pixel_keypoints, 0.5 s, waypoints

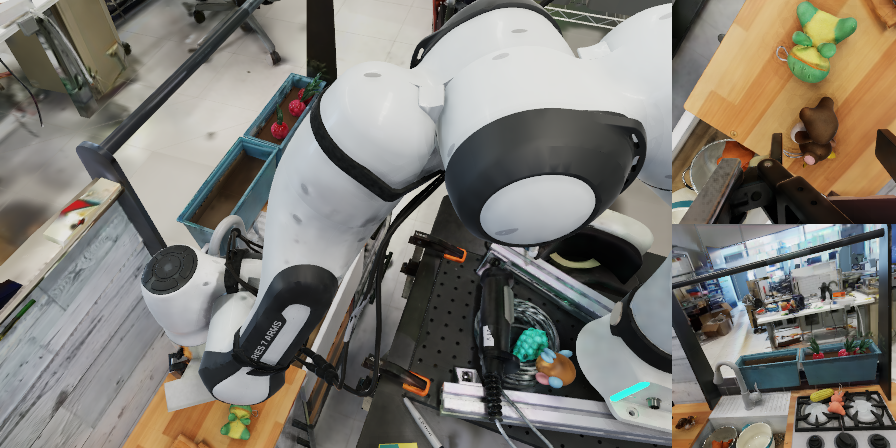R -194 262 824, 1 61 79, -96 22 -16, 70. Camera 1017, 0 -60 -80

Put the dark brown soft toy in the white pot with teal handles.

R372669508411701507364721508
